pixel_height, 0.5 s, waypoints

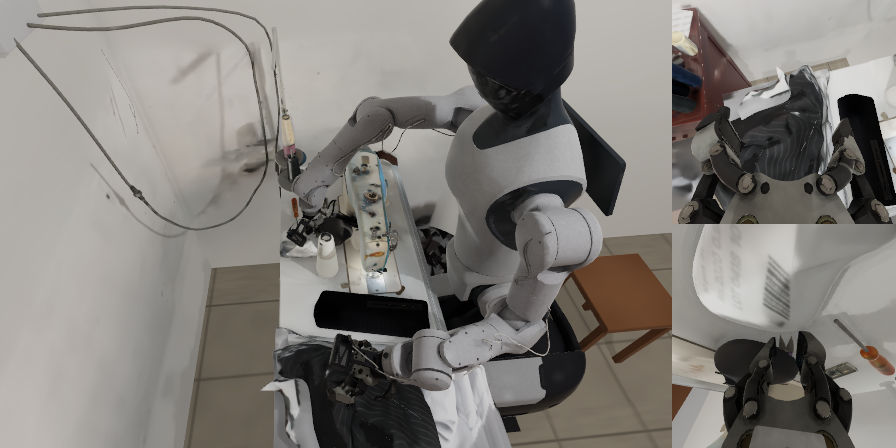R -87 1096 906, 3 100 5, -77 -1 64, 28. L -8 883 319, -79 59 14, 18 1 98, 121. Camera 1108, -1 75 66, 100 1 0

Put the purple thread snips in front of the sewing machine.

R315233012500500500472
